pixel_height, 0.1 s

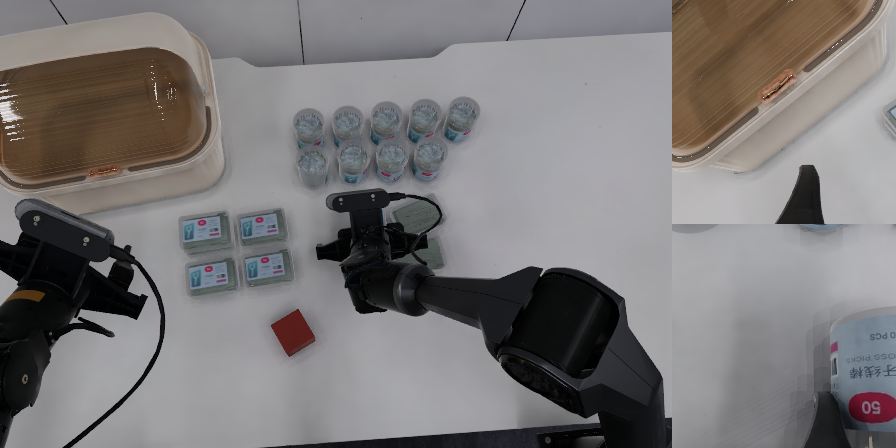R 59 816 284, 8 82 56, 99 -14 7, 49. L -283 586 190, -3 68 73, 87 37 -31, 65. Camera 845, 0 94 34, 100 0 0

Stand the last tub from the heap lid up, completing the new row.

R373230040499501501494 L093244259500500500501
